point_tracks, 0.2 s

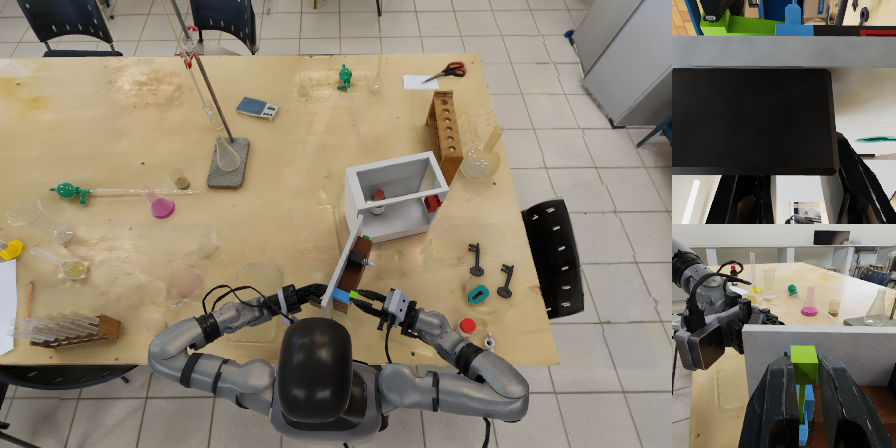R 44 160 774, -92 -34 18, 38 -84 39, 14. L -30 155 833, 95 -29 13, 1 44 90, 22. Camera 1024, -1 -44 -90
0: (408.2, 317.2, 0.752)
1: (353.3, 303.4, 0.767)
2: (358.7, 289.4, 0.780)
10: (274.3, 305.3, 0.817)
11: (323.6, 291.5, 0.852)
12: (322.9, 286.6, 0.814)

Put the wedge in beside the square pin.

0: (407.7, 317.8, 0.757)
1: (354.3, 301.0, 0.775)
2: (357.5, 292.8, 0.783)
10: (274.3, 305.3, 0.817)
11: (323.5, 290.8, 0.846)
12: (323.0, 287.3, 0.820)
